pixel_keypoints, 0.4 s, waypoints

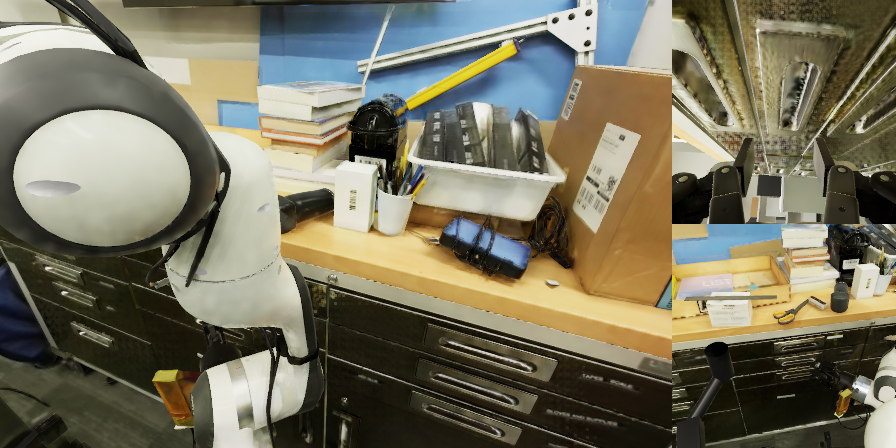R -270 204 713, -45 -43 78, 3 87 50, 47. Camera 329, 3 -88 -47

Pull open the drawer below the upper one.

R385687529372606520379641526
